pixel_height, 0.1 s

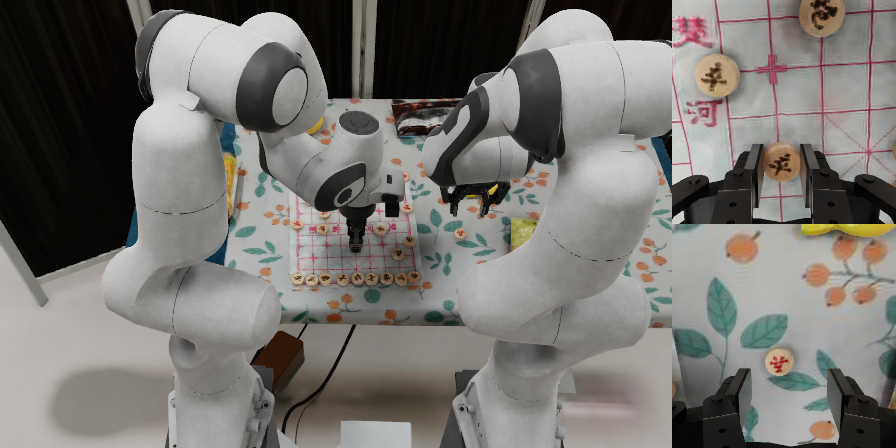R 263 1081 899, 1 100 1, 100 -1 -5, 46. L 36 1138 864, 0 100 0, -2 0 -100, 22. Camera 1162, 0 78 62, 100 0 0

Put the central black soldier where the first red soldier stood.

R473211093499499501501 L357222056500500500478
